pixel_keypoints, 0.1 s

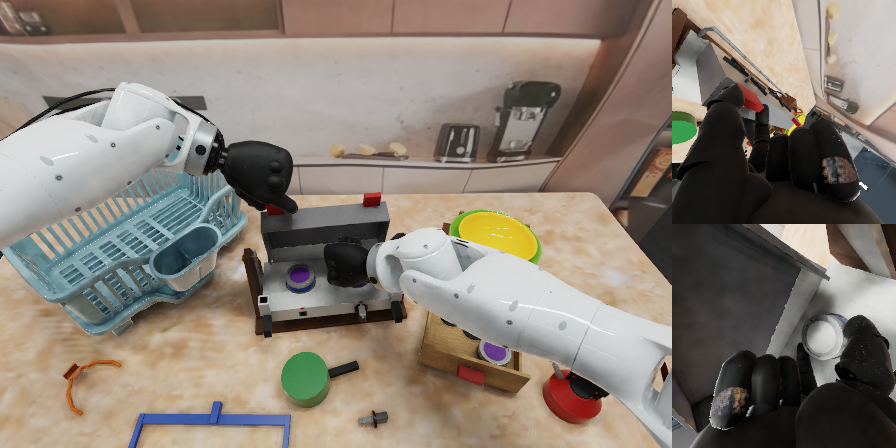R 43 81 743, 26 17 95, 95 12 -28, 62, tips -25 -116 191, -19 -185 191, -10 -140 106, 3 -137 95, 18 -130 87. L -107 -33 634, 0 59 81, 99 -9 7, 27, tips -4 135 182, -4 174 179, -15 141 92, 4 140 85, 17 139 82. Camera 692, -1 -70 -71

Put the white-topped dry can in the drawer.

R507554502505558499536564505t506495499i504506499 L428395500445471499434472502t499501500i500500500
